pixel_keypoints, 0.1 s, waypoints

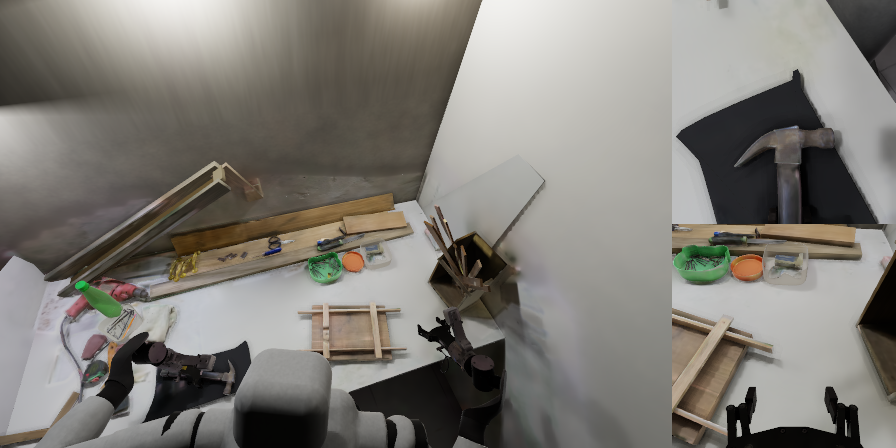R 335 360 1110, -32 -25 91, 93 -27 25, 71. L -454 532 1096, 40 60 69, -9 78 -62, 27. Camera 1232, 3 -62 -79

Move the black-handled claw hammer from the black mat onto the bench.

L347710500371729508373720492
